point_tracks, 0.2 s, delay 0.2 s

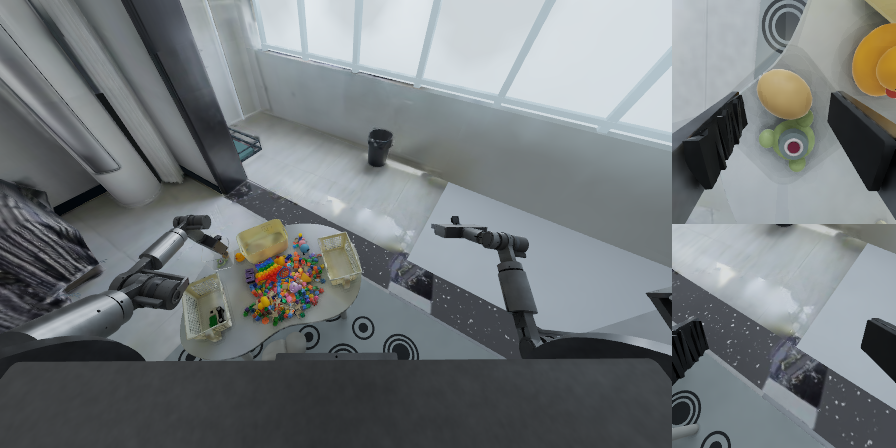R 492 10 1037, -3 -14 99, 100 1 3, 96. L -574 140 1149, 10 48 87, 90 33 -29, 49. Base. Camera 1029, 0 -64 -77
0: (459.3, 230.8, 0.918)
1: (431.8, 226.2, 1.035)
2: (457.0, 226.3, 1.038)
10: (207.7, 242.1, 1.044)
11: (227.1, 254.4, 1.139)
12: (216.7, 249.4, 1.158)
base: (0.000, 0.000, 0.000)

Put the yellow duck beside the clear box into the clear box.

10: (201.8, 233.5, 0.972)
11: (221.2, 249.5, 1.061)
12: (212.7, 241.8, 1.087)
base: (0.000, 0.000, 0.002)
